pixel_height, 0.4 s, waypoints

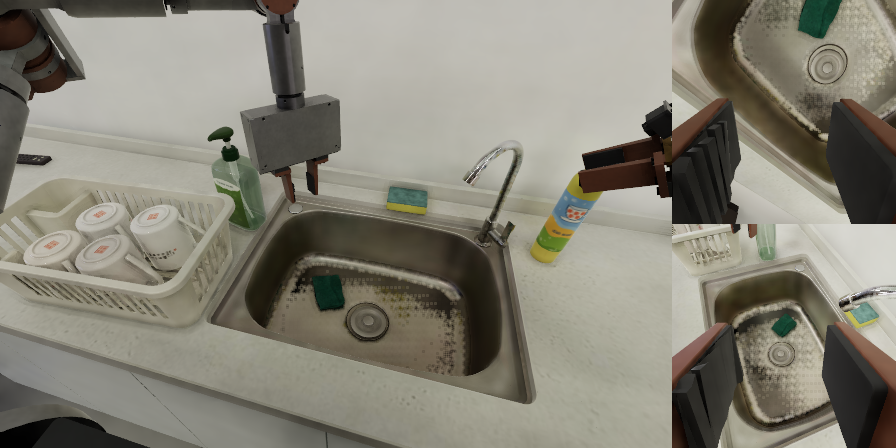R 298 202 311, -68 57 46, 56 0 83, 36. L -61 334 454, 4 99 -10, 85 2 53, 36. Base. Head 15 42. Camera 536, 0 68 74, 100 0 0

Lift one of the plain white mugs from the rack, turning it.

R597171334500500500499 L252180226500476506498 B500500499
